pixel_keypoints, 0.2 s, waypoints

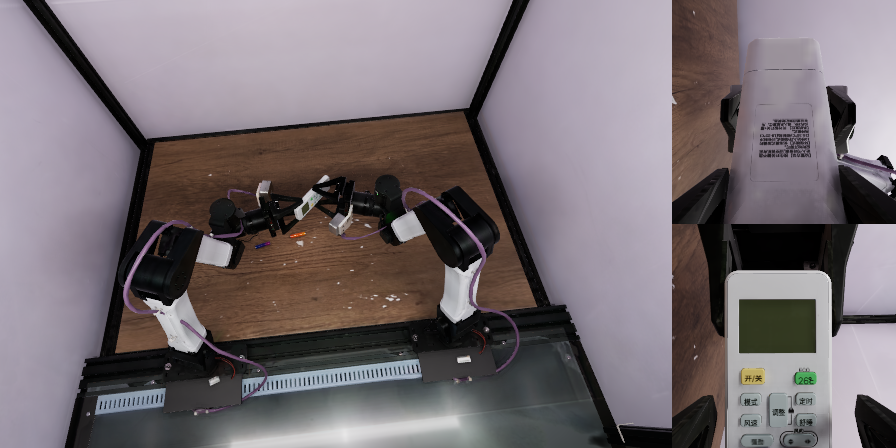R -44 -70 902, -98 -17 13, -4 -48 -88, 74. L -94 -39 891, 95 -28 13, -3 -49 -87, 53. Camera 921, -2 -48 -88

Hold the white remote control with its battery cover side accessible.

R528471502484476505481443498 L418497499463472519464482479
